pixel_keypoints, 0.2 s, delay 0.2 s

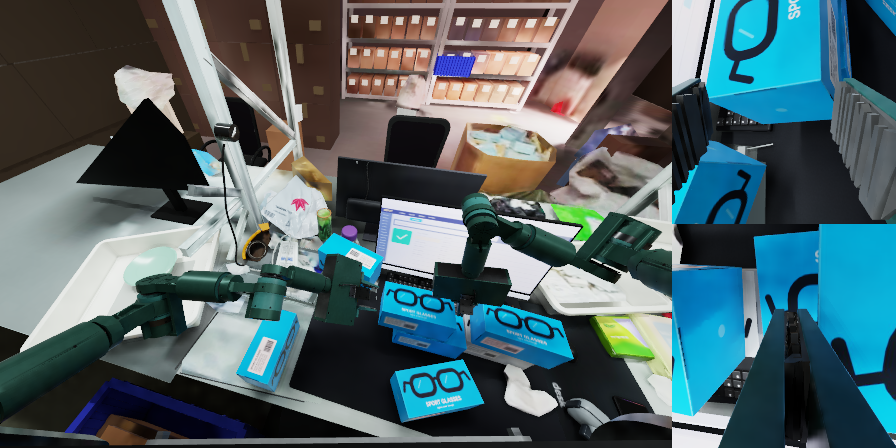R 339 235 624, 19 76 62, -93 -5 35, 0. L 96 198 616, 72 36 59, -18 92 -33, 51. Base. Camera 810, 0 -72 -70

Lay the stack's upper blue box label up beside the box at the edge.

R648574501635628474627621483 L504595512533626513537591508 B500500501
